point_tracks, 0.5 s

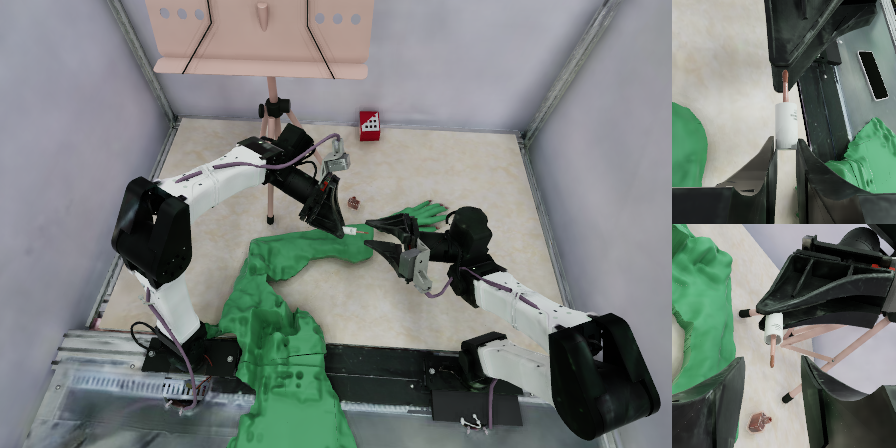R 73 22 758, -99 -7 9, 3 -91 -41, 42. L 11 9 772, 86 51 5, -19 39 -90, 14. Camera 860, 1 -52 -85
0: (430.1, 239.1, 0.748)
1: (370.3, 247.7, 0.771)
2: (372.4, 221.0, 0.745)
10: (292.0, 199.0, 0.766)
11: (339.7, 231.6, 0.756)
12: (342.5, 225.0, 0.787)

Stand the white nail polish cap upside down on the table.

0: (417.6, 238.2, 0.752)
1: (358.4, 246.4, 0.775)
2: (360.5, 219.5, 0.749)
10: (292.0, 199.0, 0.767)
11: (339.9, 231.1, 0.759)
12: (342.2, 225.5, 0.785)
